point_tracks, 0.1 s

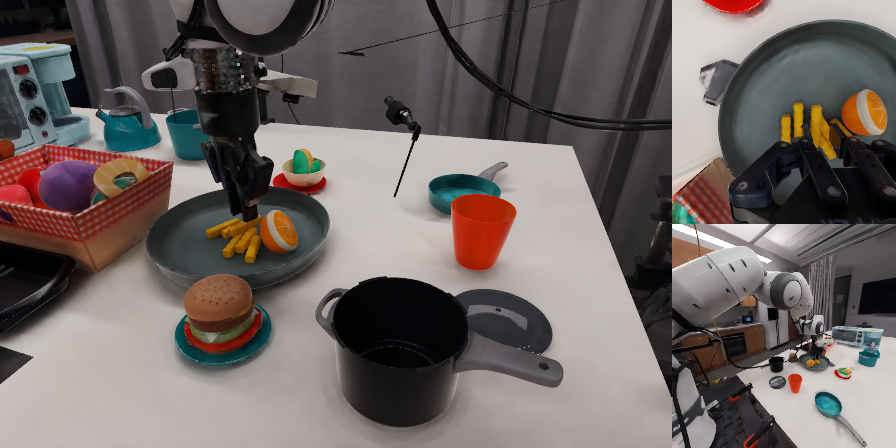R -130 -21 616, 3 86 50, 70 34 -63, 27. Camera 339, -2 -87 -50
0: (230.7, 125.2, 0.556)
1: (234.2, 203.5, 0.631)
2: (253.4, 214.3, 0.601)

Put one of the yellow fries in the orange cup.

0: (228.6, 130.3, 0.563)
1: (232.5, 207.2, 0.638)
2: (251.4, 218.0, 0.608)
